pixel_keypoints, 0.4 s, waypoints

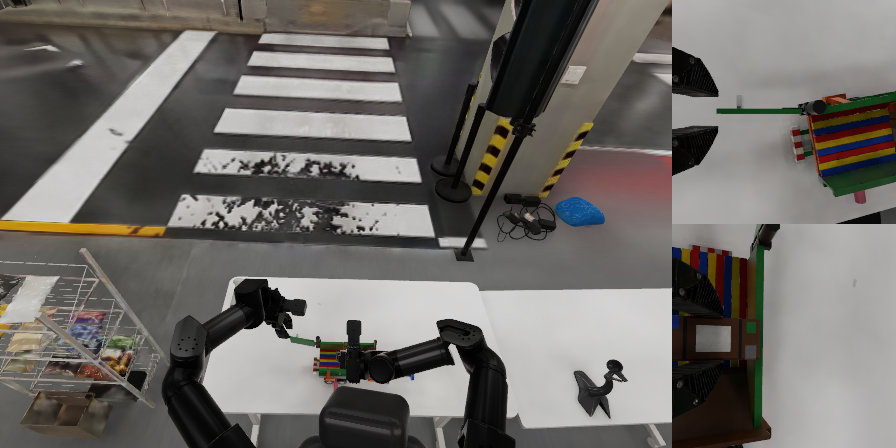R 49 483 1264, -3 25 97, 100 4 2, 40. L -186 408 1304, 22 70 68, -19 71 -68, 27. Camera 1398, 3 -69 -72

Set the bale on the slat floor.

R516703508510696508516697507 L441635501450670497453649503
